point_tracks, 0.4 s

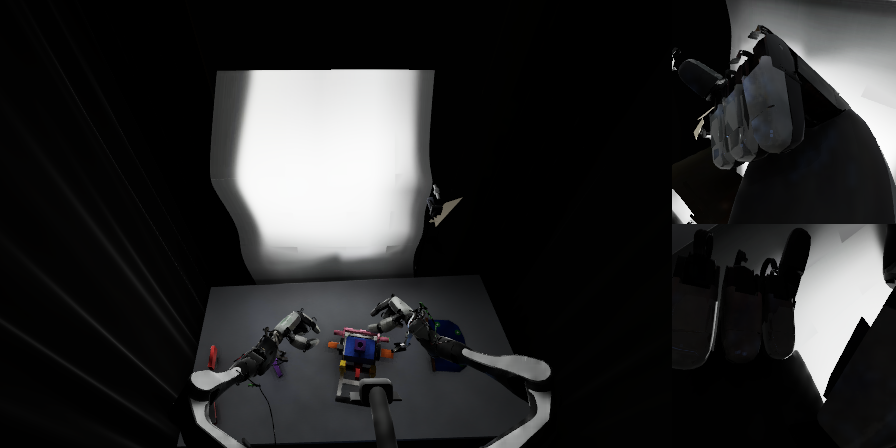R 131 337 1124, -96 10 27, -20 45 -87, 52, tips 28 115 77, 32 37 83, 25 75 10, 40 75 -2, 55 74 -17. L -66 391 1125, 99 -5 -13, 7 -63 77, 22, tips 35 -98 69, 35 -49 70, 16 -73 11, 31 -72 -3, 44 -72 -18. Camera 1193, -2 -71 -71
0: (408.5, 319.9, 1.093)
1: (374.4, 313.3, 1.156)
2: (372.5, 328.0, 1.093)
3: (0.028, 0.115, 0.077)
4: (0.032, 0.037, 0.083)
5: (0.025, 0.075, 0.010)
6: (0.040, 0.075, -0.002)
7: (0.055, 0.074, -0.017)
10: (283.8, 336.1, 1.141)
11: (317.7, 330.6, 1.141)
12: (316.3, 341.4, 1.109)
13: (0.035, -0.098, 0.069)
14: (0.035, -0.049, 0.070)
15: (0.016, -0.073, 0.011)
16: (0.031, -0.072, -0.003)
17: (0.044, -0.072, -0.018)

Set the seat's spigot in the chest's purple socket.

0: (412.6, 327.0, 1.073)
1: (377.5, 312.5, 1.145)
2: (375.2, 336.4, 1.044)
3: (0.026, 0.127, 0.076)
4: (0.031, 0.026, 0.084)
10: (264.4, 346.0, 1.098)
11: (299.9, 338.0, 1.126)
12: (299.5, 350.8, 1.086)
